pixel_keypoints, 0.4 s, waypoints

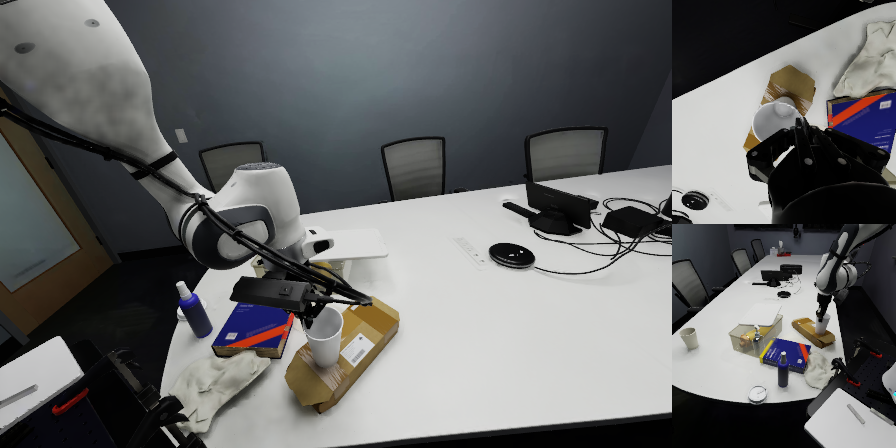R -63 212 537, 16 88 45, -93 -2 37, 7. Camera 590, -11 -88 -46

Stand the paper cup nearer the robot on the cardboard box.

R457580503483648490459642512
